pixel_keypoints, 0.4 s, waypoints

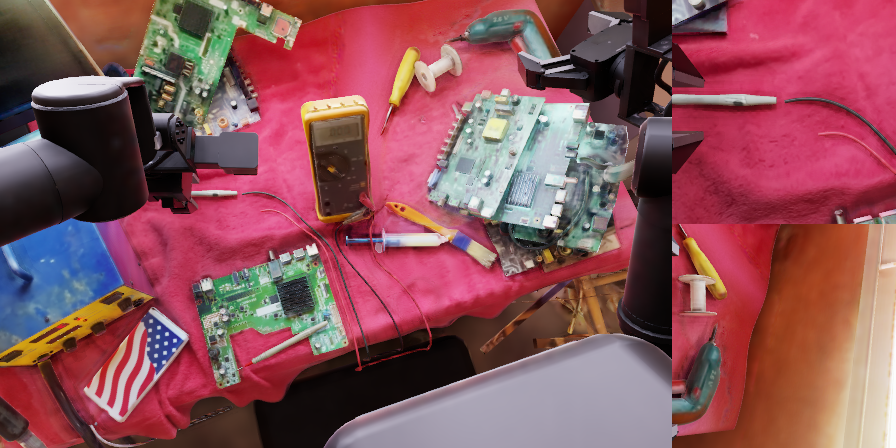R 277 -244 683, -44 -55 71, 85 -50 13, 107. L -220 -47 771, -1 25 97, 2 97 -25, 34. Camera 776, 0 -26 -97

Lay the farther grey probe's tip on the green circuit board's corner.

L328405518353476514355422516
